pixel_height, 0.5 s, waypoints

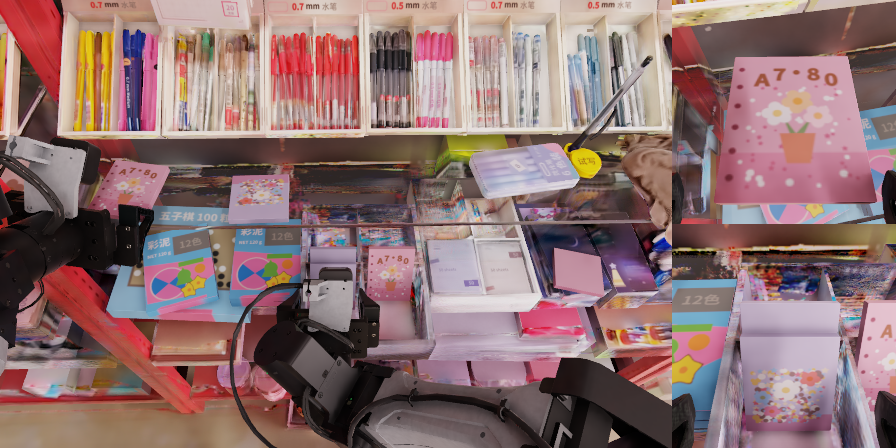R -4 605 294, 0 40 91, 100 -2 1, 90. L -275 446 329, 11 59 80, 99 1 -14, 97. Camera 712, 1 82 58, 100 -1 0

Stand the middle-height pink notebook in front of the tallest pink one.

R332300106500501499501 L112209264502500499501
